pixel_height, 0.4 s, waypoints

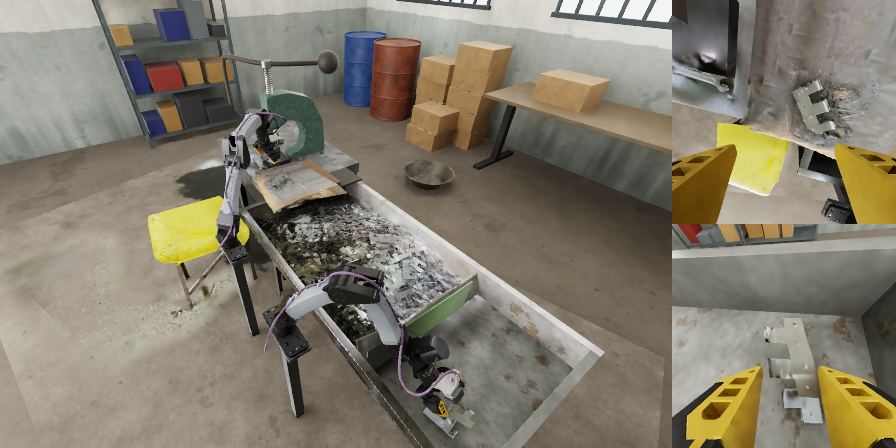R 330 981 401, 60 58 -56, -72 9 -68, 52. L -338 756 1485, 5 97 22, 73 11 -68, 93. Camera 1067, 0 62 78, 100 0 0

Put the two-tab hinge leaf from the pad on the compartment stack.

R441408052501505507495 L269157311500500500501
